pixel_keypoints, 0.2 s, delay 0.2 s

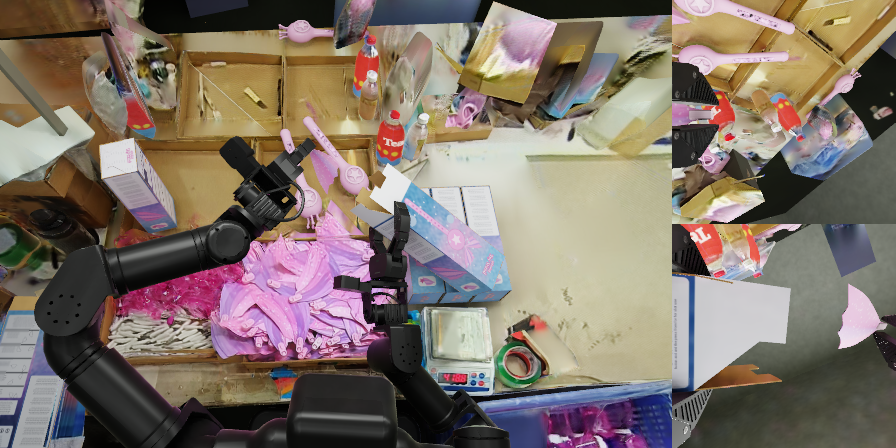R 125 -44 1102, 5 -97 24, 42 -19 -89, 86. L -69 -170 1044, 30 -49 82, 69 -48 -54, 18. Camera 1282, 1 -43 -90

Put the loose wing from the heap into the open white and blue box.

R552547500543479493563466506 L487436515503398520498407510
